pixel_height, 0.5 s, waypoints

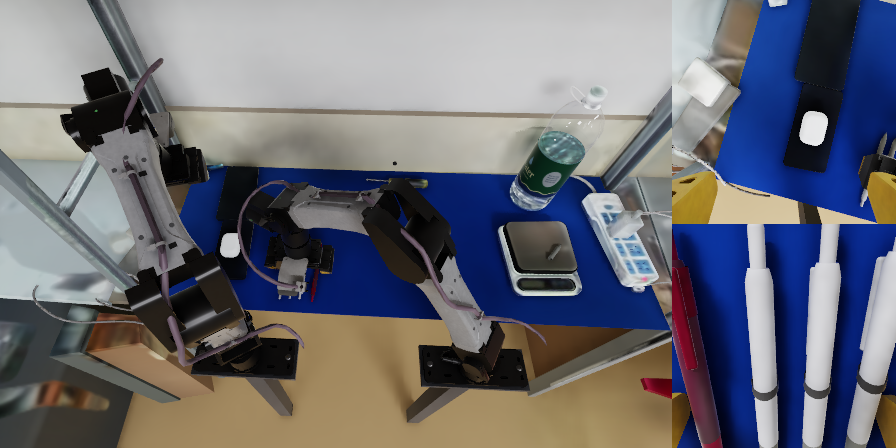R -84 815 408, 1 100 -1, -99 1 10, 92. L -300 550 454, -8 91 40, 98 0 21, 76. Camera 828, 0 84 54, 100 1 0

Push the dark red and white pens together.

R301267014501500501486 L172179278500500500501
